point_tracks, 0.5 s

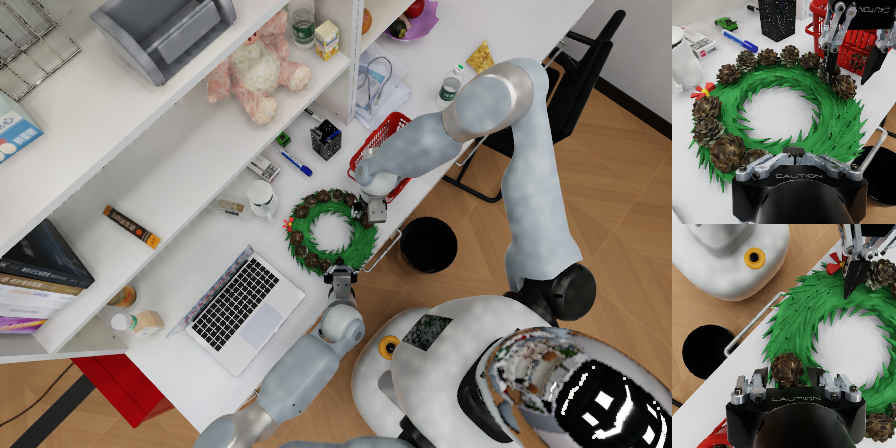R 93 -12 1208, 0 35 94, -100 4 -2, 53. L 10 100 1206, -2 -46 89, 100 -3 1, 0. Camera 1227, 0 -27 -96
0: (370.7, 204.2, 1.096)
1: (379.5, 219.5, 1.209)
2: (355.1, 220.4, 1.208)
10: (340.7, 281.3, 1.099)
11: (342.7, 257.5, 1.206)
12: (336.0, 257.7, 1.206)

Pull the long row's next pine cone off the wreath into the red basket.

0: (370.8, 204.7, 1.099)
1: (374.0, 220.2, 1.212)
2: (361.3, 220.7, 1.211)
10: (341.2, 283.0, 1.105)
11: (343.2, 259.8, 1.212)
12: (336.5, 260.0, 1.212)
